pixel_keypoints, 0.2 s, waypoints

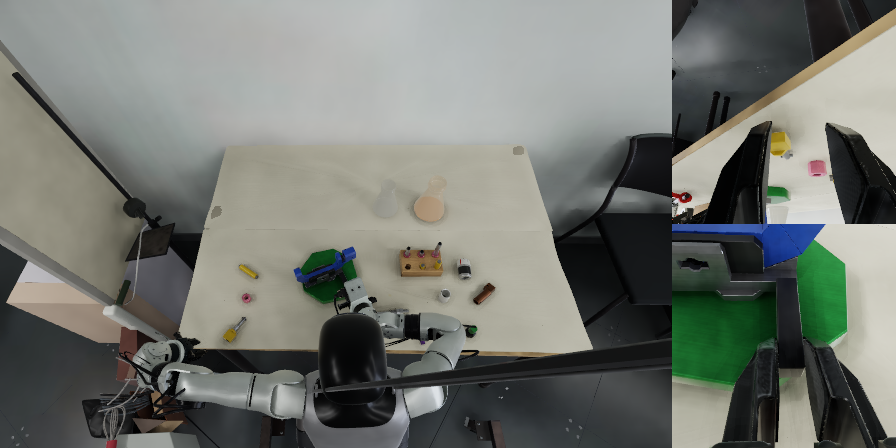R 38 192 1078, -32 -42 85, 92 -35 17, 14. L -373 340 994, 33 15 93, -70 -63 35, 30. Camera 1053, -3 -53 -85

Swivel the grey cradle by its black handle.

R524639497508601500515598498 L333696500360672502372696499
